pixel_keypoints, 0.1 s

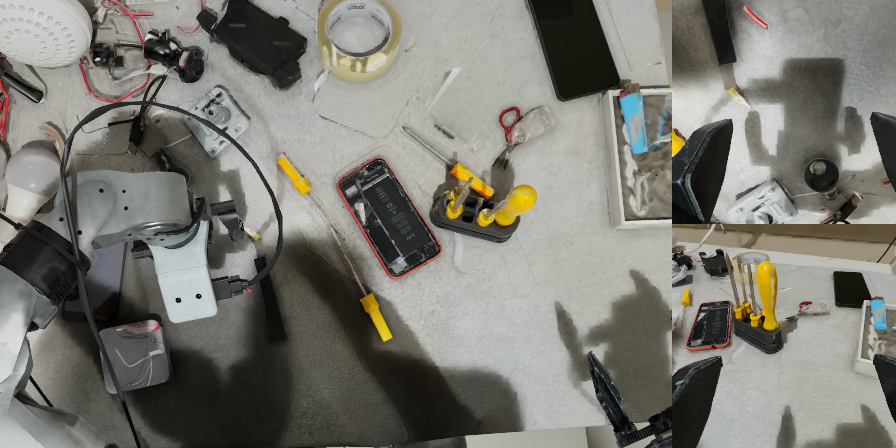R 285 114 666, -36 -83 42, 93 -36 8, 82. L -148 20 770, 3 21 98, -98 19 -1, 74. Camera 832, 0 -18 -98

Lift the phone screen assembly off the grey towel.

R865859500 L322499499313541500393522499
